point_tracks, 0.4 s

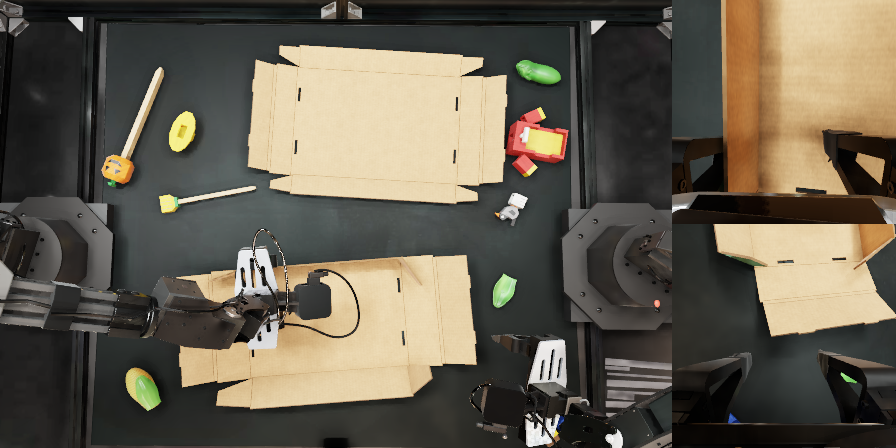R 248 212 765, -38 -13 91, 8 -99 -11, 67. L -106 98 825, 19 -12 98, 9 99 10, 56. Camera 847, 0 -7 -100
0: (558.6, 397.1, 0.656)
1: (493.8, 388.6, 0.770)
2: (500.1, 334.7, 0.761)
10: (245.7, 302.9, 0.708)
11: (274.5, 305.5, 0.829)
12: (269.5, 260.7, 0.822)

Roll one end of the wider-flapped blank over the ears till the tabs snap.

0: (554.0, 393.6, 0.667)
1: (490.8, 385.9, 0.782)
2: (497.0, 332.4, 0.772)
10: (243.7, 304.4, 0.717)
11: (270.0, 306.0, 0.839)
12: (265.4, 262.4, 0.831)
